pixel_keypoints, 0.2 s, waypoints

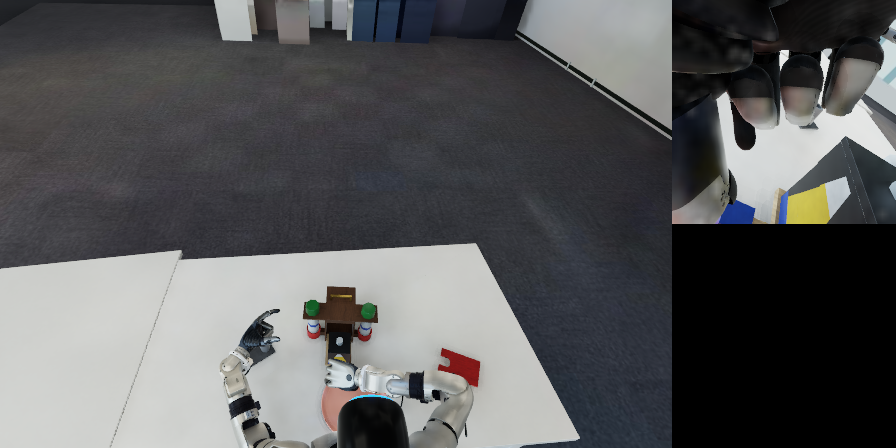R 8 436 1019, 2 31 95, 100 7 -5, 27, tips -12 -78 125, -13 -117 124, -1 -82 78, 13 -84 73, 29 -89 66. L -160 286 996, 89 -42 -17, -13 -59 79, 75, tips 12 41 135, 10 138 134, 20 80 82, 32 83 75, 44 86 63. Camera 1125, 3 -68 -73

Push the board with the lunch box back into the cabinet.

R502745514492730514511731516t500500500m500500500 L407676500443631503443676497t500500500i500500500r500500500
